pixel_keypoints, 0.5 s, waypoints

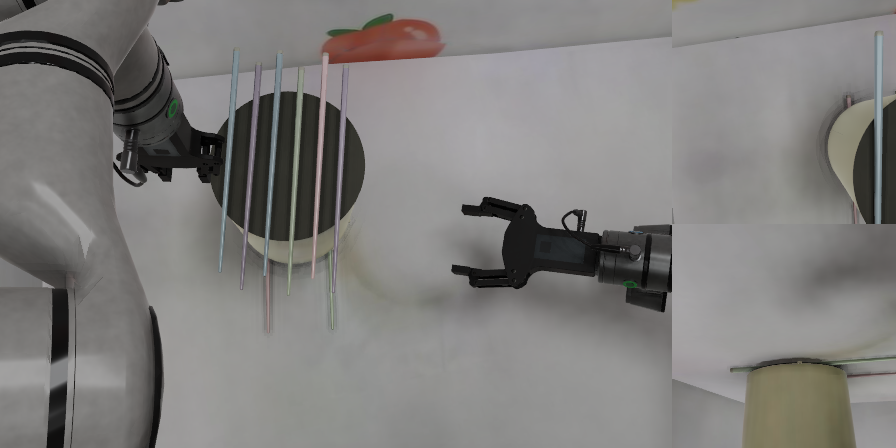R 150 19 795, -91 -11 40, -20 96 -19, 62. L -141 -51 658, 0 23 97, 100 4 -1, 30. Camera 902, 0 -23 -97

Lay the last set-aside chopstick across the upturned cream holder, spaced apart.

done
